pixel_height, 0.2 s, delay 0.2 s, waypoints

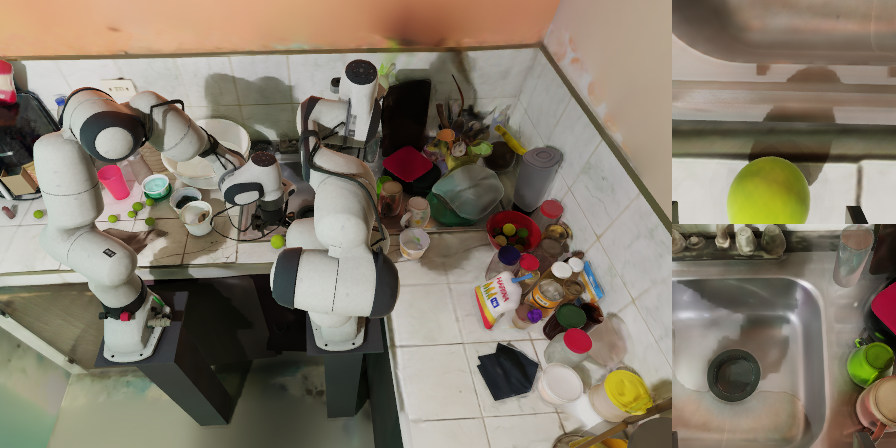R 40 780 957, -3 87 48, 100 0 5, 88. L -205 1130 850, 0 100 0, 100 0 7, 84. Camera 1189, 0 78 62, 100 0 0

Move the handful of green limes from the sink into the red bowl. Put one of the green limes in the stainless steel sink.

L260222119499502500499
